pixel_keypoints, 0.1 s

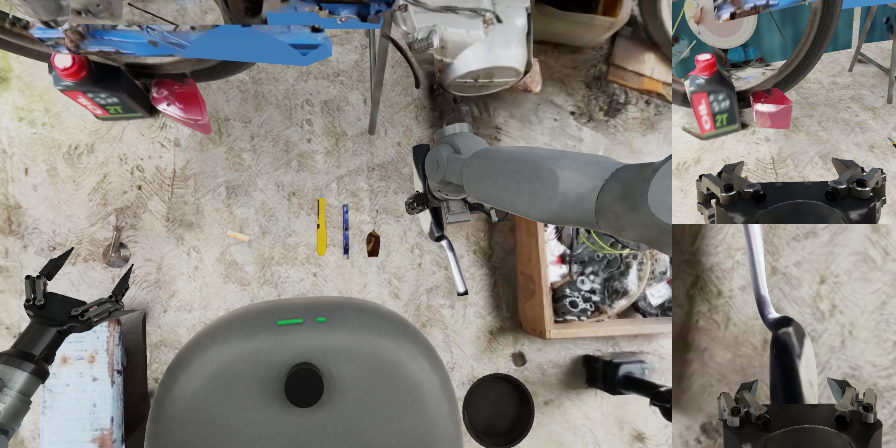R 215 -32 889, 8 21 97, -99 16 5, 78. L -375 55 625, 19 -73 66, 96 28 3, 97. Camera 894, 7 -7 -99

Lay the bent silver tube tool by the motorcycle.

R602458503613474503573485503
